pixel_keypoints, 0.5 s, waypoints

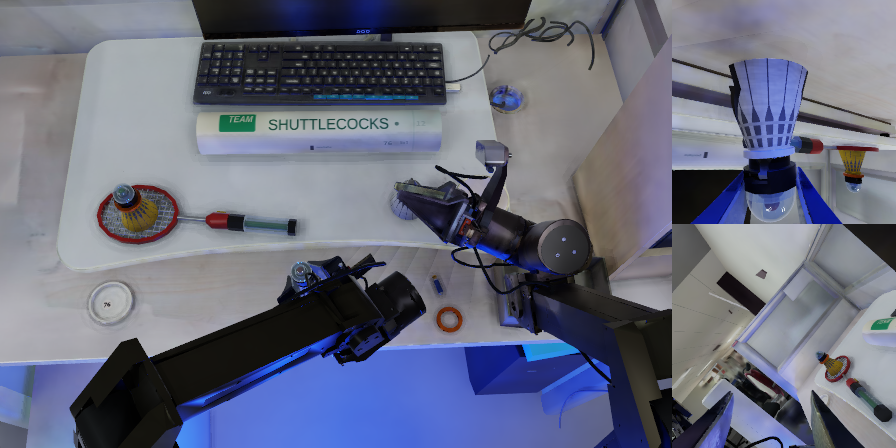R 84 -36 732, -92 -39 -6, 4 -25 97, 51. L -48 69 862, -39 -34 86, -80 58 -14, 33. Camera 909, -1 -43 -90

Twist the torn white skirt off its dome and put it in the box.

R641496513544521548548443502 L450580450458578481460556472
